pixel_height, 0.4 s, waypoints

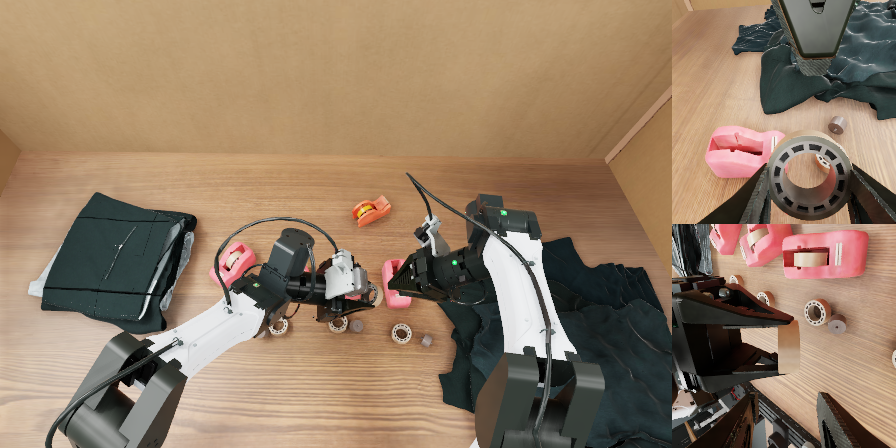R 123 705 269, -71 71 -2, 71 71 0, 36. L 69 751 271, 91 41 4, 4 0 -100, 41. Camera 889, 1 87 49, 100 -2 0

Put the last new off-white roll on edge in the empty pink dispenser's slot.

R382294148499500500501 L367297133499502499495
